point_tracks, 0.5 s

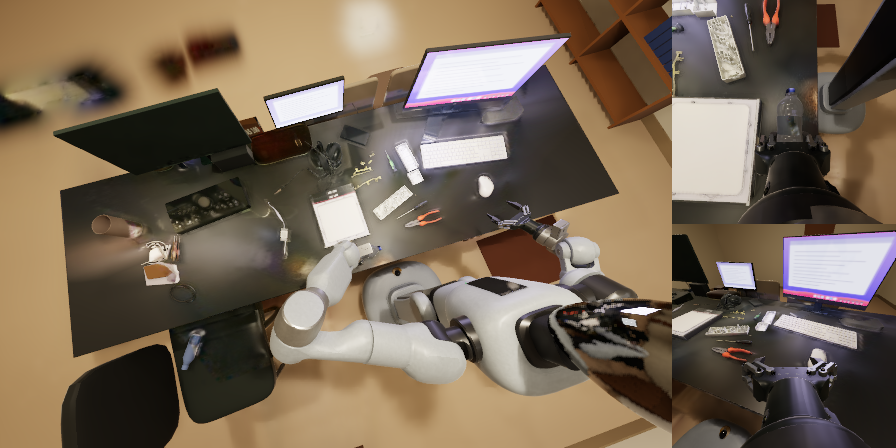R 684 -70 999, -45 -56 70, 84 -54 10, 102. L 109 141 1087, 26 10 96, 33 92 -19, 52. Camera 1112, 0 -20 -98
0: (524.7, 223.3, 0.915)
1: (485.3, 215.3, 0.993)
2: (507.2, 200.1, 1.005)
10: (354.7, 255.0, 0.971)
11: (362.2, 261.8, 1.080)
12: (356.7, 247.0, 1.093)

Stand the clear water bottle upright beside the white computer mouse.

10: (354.7, 254.6, 0.976)
11: (363.1, 264.1, 1.082)
12: (355.8, 244.2, 1.100)
